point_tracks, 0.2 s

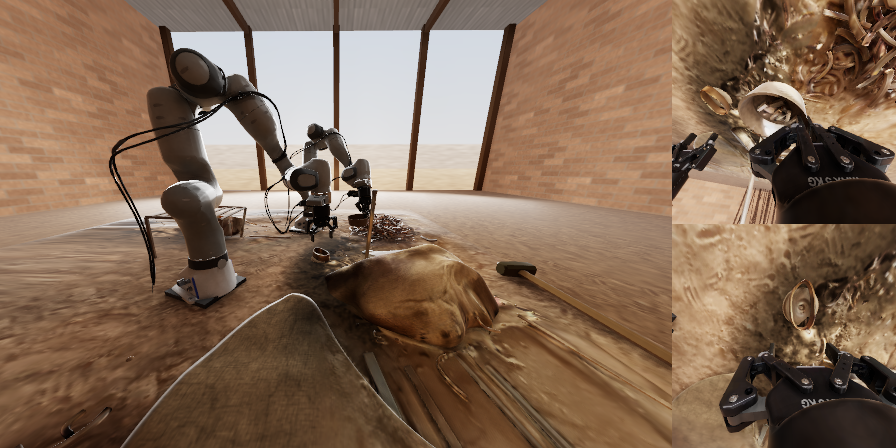R -63 72 850, 0 96 28, 87 -14 48, 87. L 175 -41 1078, 5 99 -14, 93 0 36, 9. Camera 426, 0 -96 -27
0: (321.5, 214.0, 0.817)
1: (311.2, 242.1, 0.825)
2: (332.5, 237.9, 0.876)
10: (365.0, 196.6, 1.094)
11: (368.7, 216.9, 1.083)
12: (364.2, 216.8, 1.073)

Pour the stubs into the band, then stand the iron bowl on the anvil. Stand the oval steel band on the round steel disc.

0: (321.5, 211.0, 0.794)
1: (310.6, 239.8, 0.803)
2: (333.0, 235.8, 0.851)
10: (362.0, 196.6, 1.076)
11: (365.8, 217.3, 1.069)
12: (362.7, 217.4, 1.062)
